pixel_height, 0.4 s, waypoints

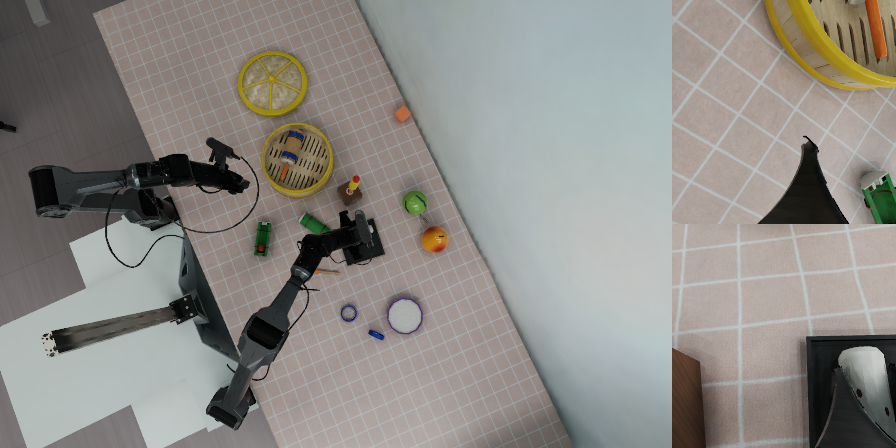R 89 1174 122, 62 74 25, 31 6 -95, 24. L -271 1071 255, 41 91 11, 80 -30 -51, 48. Camera 1199, 0 99 12, 100 0 0

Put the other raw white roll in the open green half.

R356236065500500500497 L239180129500500500501
